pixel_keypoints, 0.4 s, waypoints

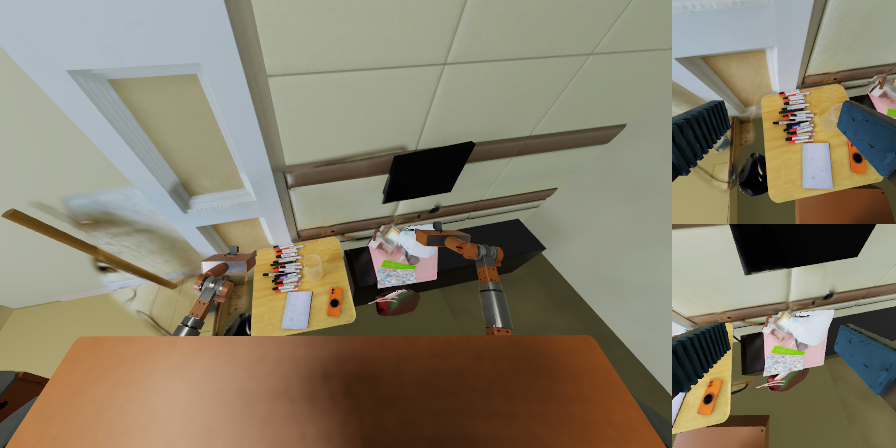R 390 33 919, 0 -16 99, 100 2 0, 88. L -389 126 912, -1 -15 99, 100 -2 1, 88. Base. Camera 1281, 1 -62 -79

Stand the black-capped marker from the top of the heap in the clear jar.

L394559500420545500395545500 B520503494
